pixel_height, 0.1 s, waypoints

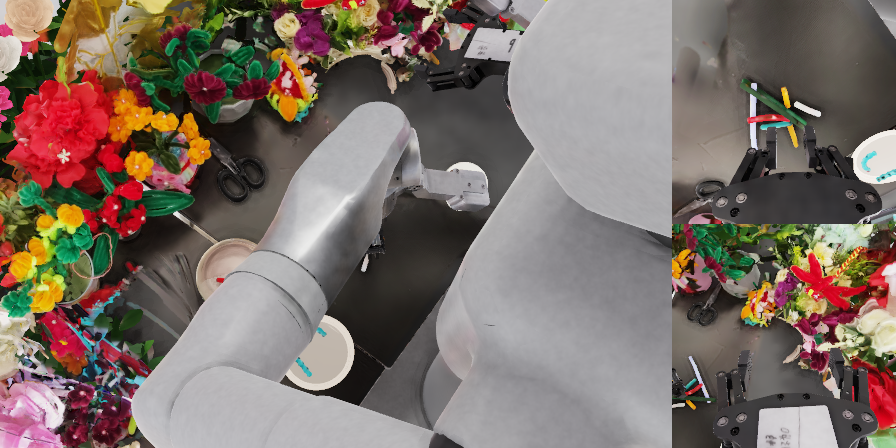R 121 1020 514, -73 56 39, 46 -3 89, 70. L 41 1185 341, 1 100 0, 13 0 -99, 24. Camera 1249, 0 96 28, 100 0 0

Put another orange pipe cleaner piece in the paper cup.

L387228056500499500499
